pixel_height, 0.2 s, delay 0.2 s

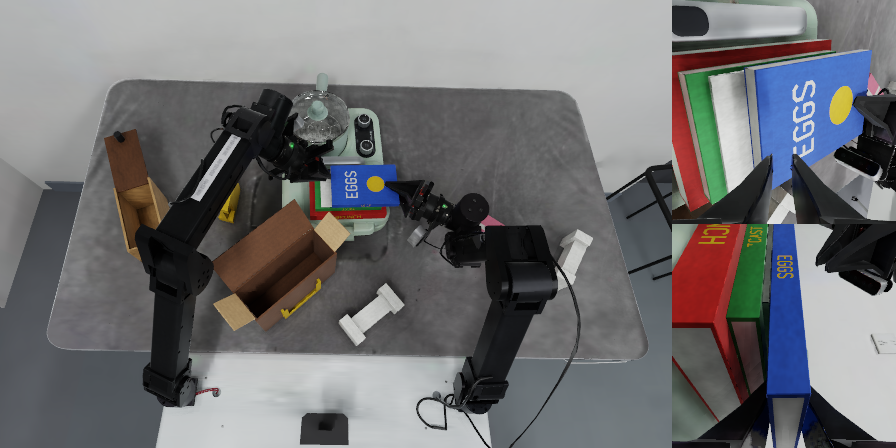R 152 797 429, -89 0 46, 0 -100 0, 15. L 4 751 425, 67 74 1, 74 -67 1, 9. Camera 941, 4 92 39, 100 -4 0

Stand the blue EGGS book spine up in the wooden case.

R389186144500500500485 L301166238507478506520
